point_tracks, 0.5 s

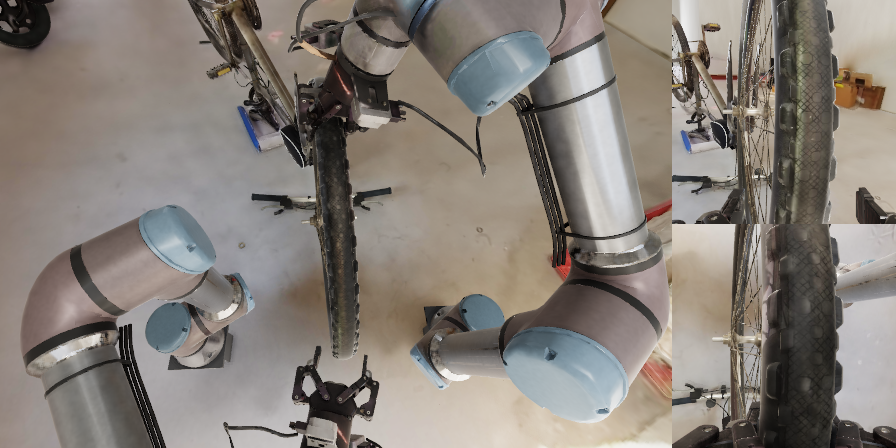R -18 -155 529, -34 33 88, -93 -1 -35, 50. L 13 251 598, 20 -66 72, 98 11 -16, 87. Camera 1198, 1 -50 -87
0: (352.3, 83.5, 0.423)
1: (344.4, 136.9, 0.541)
2: (306.1, 132.4, 0.517)
10: (329.6, 421.4, 0.512)
11: (369.8, 357.3, 0.590)
12: (316.2, 347.3, 0.607)

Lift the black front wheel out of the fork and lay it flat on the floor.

0: (360.7, 82.6, 0.429)
1: (340.8, 134.3, 0.540)
2: (324.8, 132.1, 0.529)
10: (321.2, 450.7, 0.482)
11: (364.9, 379.1, 0.560)
12: (308.3, 368.0, 0.578)
